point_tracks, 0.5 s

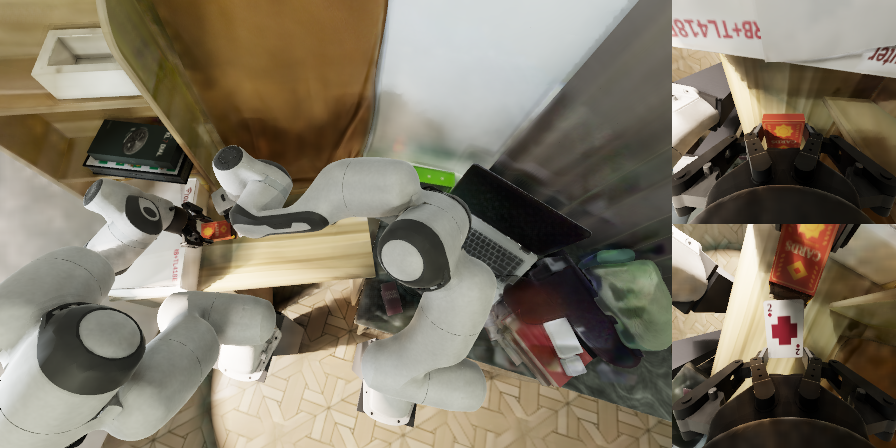R -245 -20 977, -2 38 92, -46 -82 33, 52. L -400 22 956, 41 28 86, -17 -91 38, 60. Camera 1055, 1 -39 -92
0: (250.4, 200.5, 0.866)
1: (263.6, 227.0, 0.965)
2: (255.2, 208.5, 0.989)
10: (174.8, 219.8, 0.852)
11: (208.0, 219.6, 0.971)
12: (208.2, 243.1, 0.941)

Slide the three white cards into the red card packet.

0: (241.6, 199.8, 0.867)
1: (254.7, 223.7, 0.969)
2: (248.8, 210.5, 0.986)
10: (174.7, 219.7, 0.852)
11: (208.0, 223.5, 0.966)
12: (208.2, 238.8, 0.946)
